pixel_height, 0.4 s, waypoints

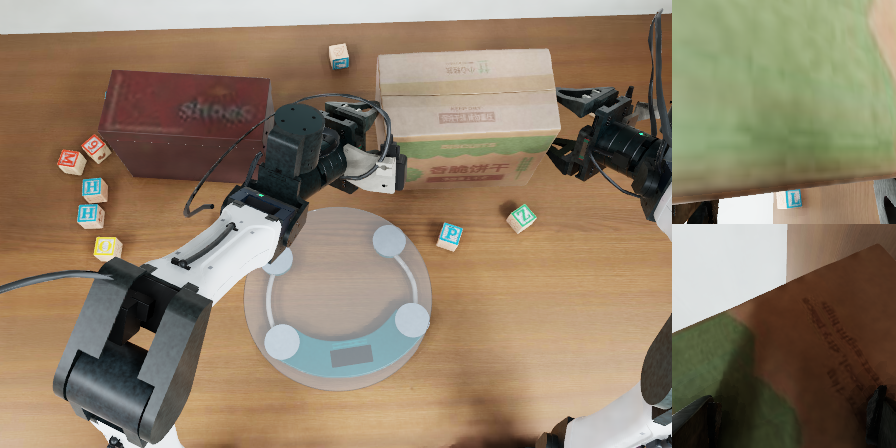R 292 723 436, -64 37 67, -1 87 -49, 67. L 50 741 422, 63 39 67, 4 85 -52, 68. Camera 895, 0 93 36, 100 0 0

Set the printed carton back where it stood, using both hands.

R513112136504489505501 L422126136505512495501
